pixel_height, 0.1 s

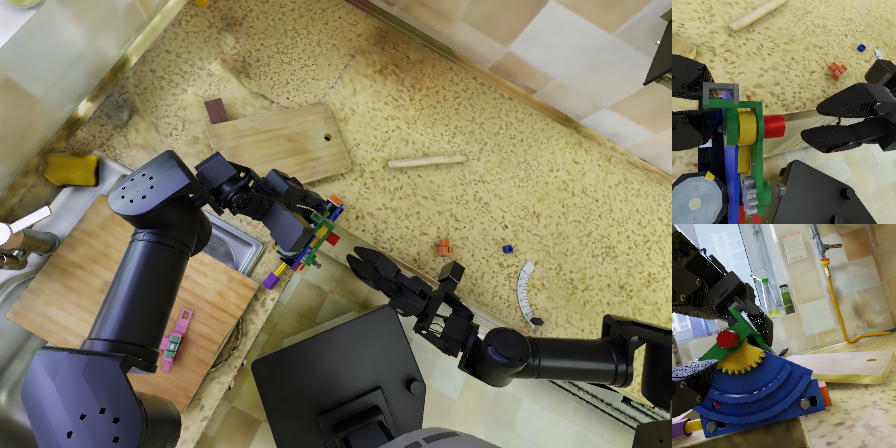R 133 670 72, -80 1 60, -16 96 -22, 41. L 66 687 161, 63 78 1, -54 45 -72, 6. Camera 799, 14 97 19, 99 -14 0

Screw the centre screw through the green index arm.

R355255130500500500501 L321212114506500494494
